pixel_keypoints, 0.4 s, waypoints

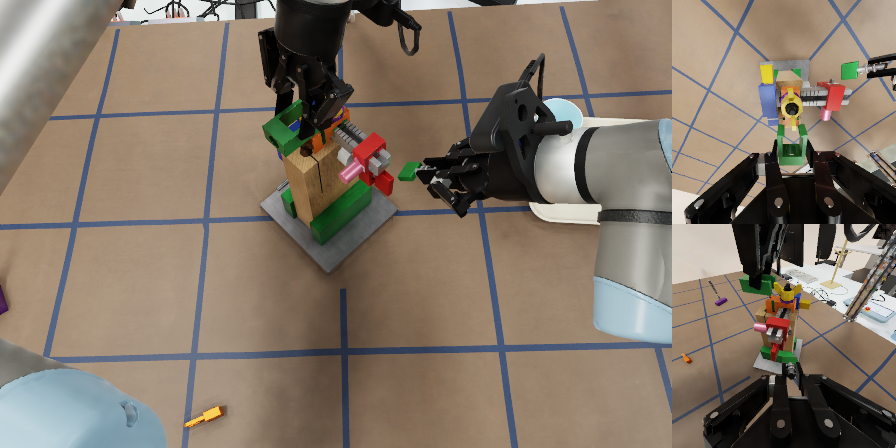R 124 -70 665, -61 -6 79, 52 -78 34, 17. L -51 -128 625, -19 62 76, 67 65 -36, 41. Camera 809, -4 -41 -91

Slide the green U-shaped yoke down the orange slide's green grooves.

R672418500589430504597413496 L477227517467361526457346502
